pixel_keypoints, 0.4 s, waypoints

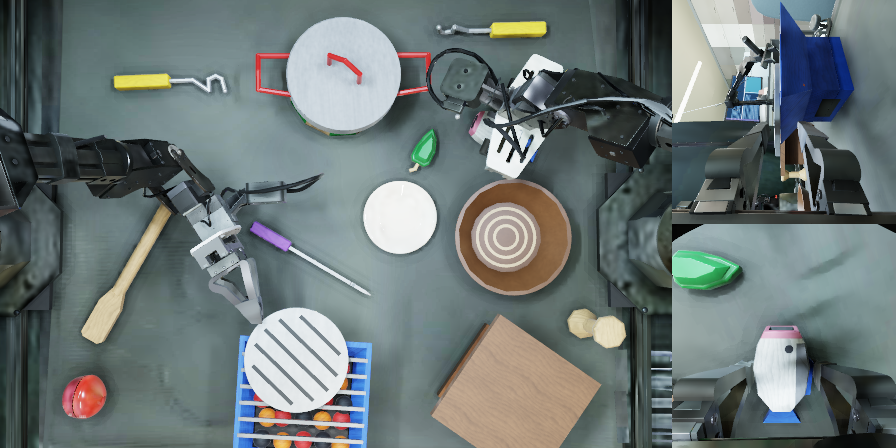R 227 -128 837, -8 -1 100, 41 -91 2, 51. L -99 113 750, 56 83 0, -2 2 100, 27. Camera 844, 1 -3 -100

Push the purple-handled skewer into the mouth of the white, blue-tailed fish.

R698341500658377501667348499 L361486430419600462419608499
